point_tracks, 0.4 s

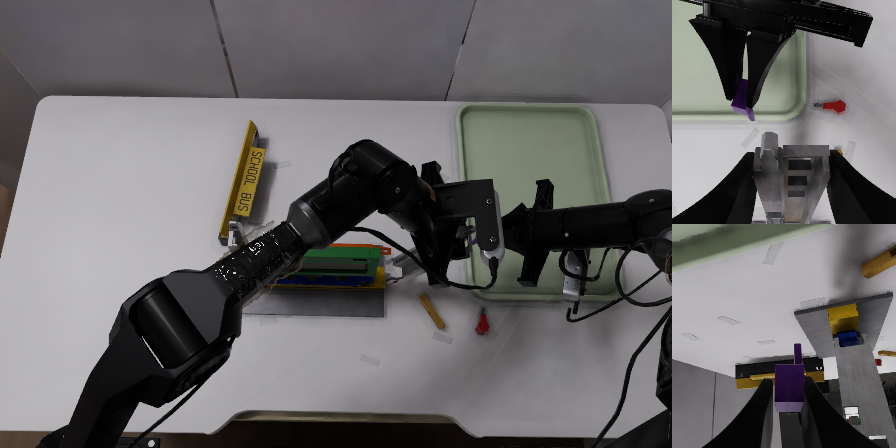R 234 18 858, -70 9 71, -30 86 -41, 14. L 163 22 771, 54 33 78, -1 92 -38, 36. Camera 929, 1 -37 -93
0: (571.7, 229.0, 0.773)
1: (494.3, 226.1, 0.865)
2: (490.0, 245.5, 0.851)
10: (419.3, 209.1, 0.678)
11: (458.7, 259.8, 0.760)
12: (455.7, 220.9, 0.782)

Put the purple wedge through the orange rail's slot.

0: (566.0, 233.7, 0.776)
1: (485.9, 235.2, 0.859)
2: (483.5, 246.5, 0.850)
10: (419.3, 209.1, 0.678)
11: (457.8, 247.0, 0.767)
12: (456.7, 233.2, 0.775)
